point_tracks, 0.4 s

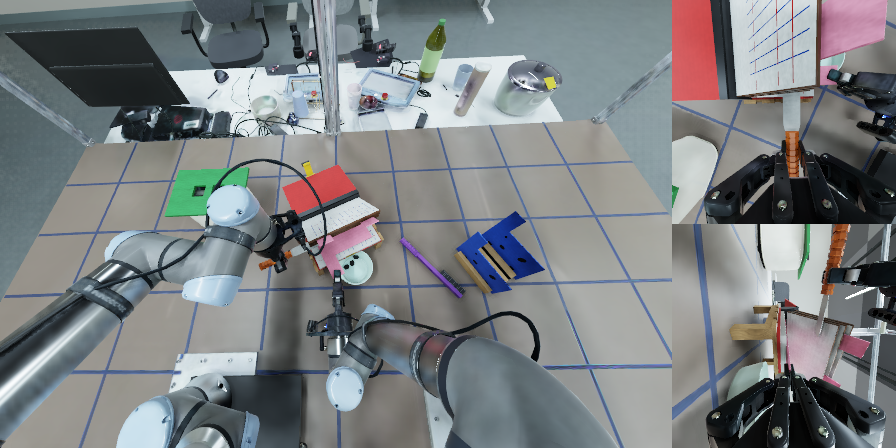R 4 156 717, -5 -91 42, -6 -41 -91, 3. L -156 95 666, 6 41 91, 43 81 -39, 21. Camera 810, -5 -42 -91
0: (339.5, 315.8, 0.667)
1: (337.5, 275.1, 0.728)
2: (337.1, 273.4, 0.706)
10: (268.3, 243.2, 0.557)
11: (284.4, 263.2, 0.658)
12: (279.6, 251.0, 0.674)

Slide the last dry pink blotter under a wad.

0: (338.9, 315.2, 0.668)
1: (337.0, 275.2, 0.737)
2: (336.4, 272.3, 0.699)
10: (268.3, 243.2, 0.557)
11: (283.1, 260.1, 0.662)
12: (280.8, 254.1, 0.670)
